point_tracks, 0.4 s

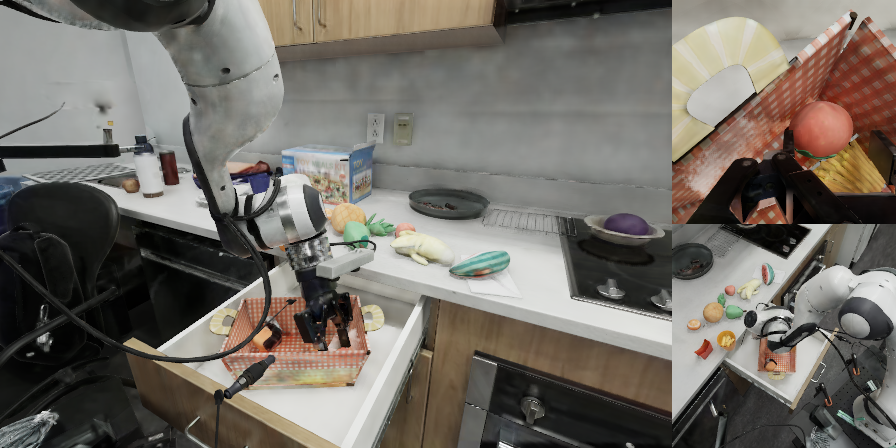R -1 245 639, 27 96 -5, -62 13 -77, 59. Camera 556, -1 -93 -36
0: (319.3, 289.9, 0.645)
1: (347.6, 341.7, 0.669)
2: (322.3, 359.0, 0.609)

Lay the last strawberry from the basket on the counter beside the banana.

0: (321.5, 297.6, 0.647)
1: (349.8, 348.1, 0.674)
2: (325.1, 366.7, 0.614)
